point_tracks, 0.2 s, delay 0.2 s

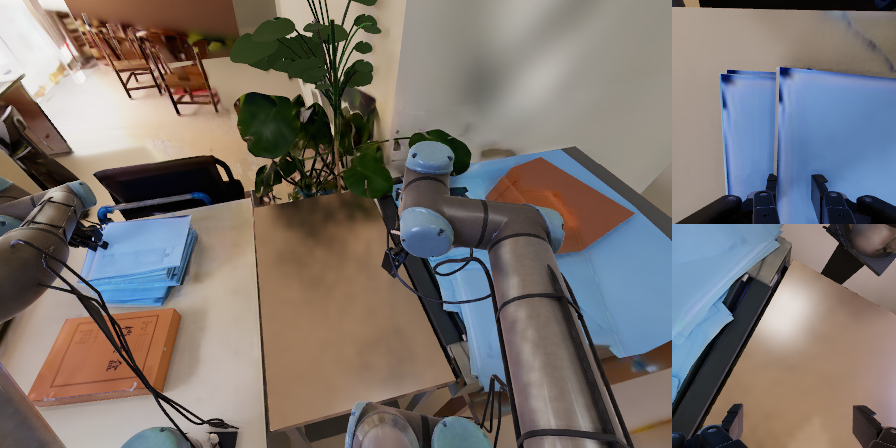R 165 97 739, 2 67 74, -75 50 -43, 88. L -780 74 1012, 26 53 81, 96 -24 -15, 31. Camera 898, -2 -67 -74
0: (412.8, 231.6, 0.650)
1: (418.7, 252.1, 0.763)
2: (389.7, 277.1, 0.716)
10: (63.8, 227.6, 0.916)
11: (105.9, 244.7, 1.008)
12: (92.9, 248.3, 1.016)

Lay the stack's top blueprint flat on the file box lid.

0: (412.8, 231.7, 0.650)
1: (418.8, 252.2, 0.763)
2: (389.6, 277.2, 0.716)
10: (70.6, 212.1, 0.876)
11: (111.2, 232.9, 0.973)
12: (93.3, 236.1, 0.975)
